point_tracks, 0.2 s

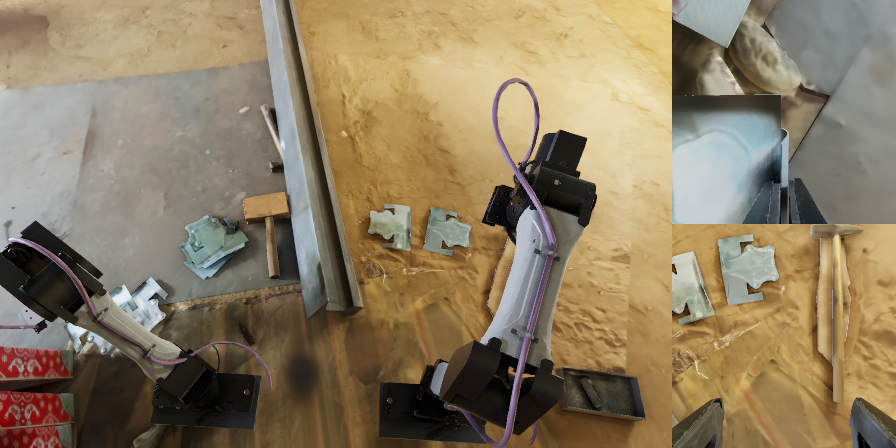R 321 -9 741, 20 11 97, 91 36 -22, 54. L -621 213 976, -29 59 75, -66 -69 29, 3. Camera 1023, 0 -53 -85
0: (529.7, 210.0, 0.624)
1: (492.0, 212.1, 0.749)
2: (533.0, 226.6, 0.733)
10: (67.2, 289.3, 0.886)
11: (75.0, 309.1, 0.979)
12: (79.7, 316.4, 0.972)

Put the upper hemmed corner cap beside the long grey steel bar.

0: (530.2, 213.6, 0.620)
1: (493.0, 214.0, 0.745)
2: (534.6, 229.2, 0.728)
10: (67.2, 289.3, 0.885)
11: (75.3, 309.7, 0.978)
12: (79.4, 316.0, 0.973)
